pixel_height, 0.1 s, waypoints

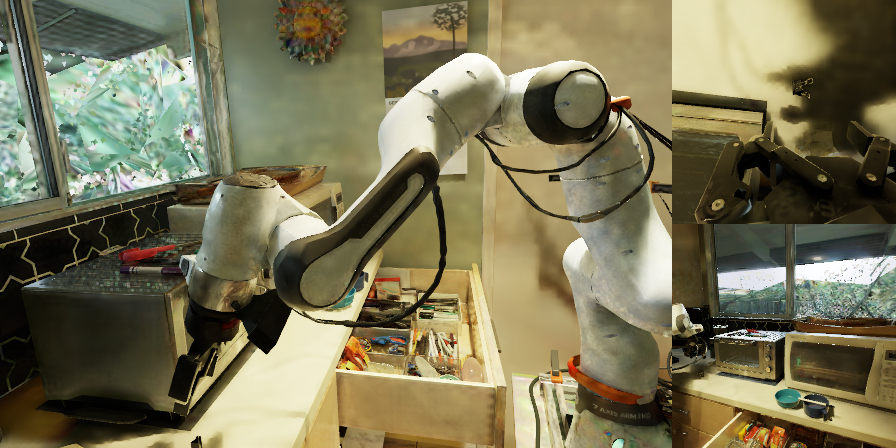R -236 377 550, -36 93 6, -11 2 -99, 88. Camera 503, -1 22 97, 100 5 0

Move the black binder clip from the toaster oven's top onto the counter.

R203391128498499498500
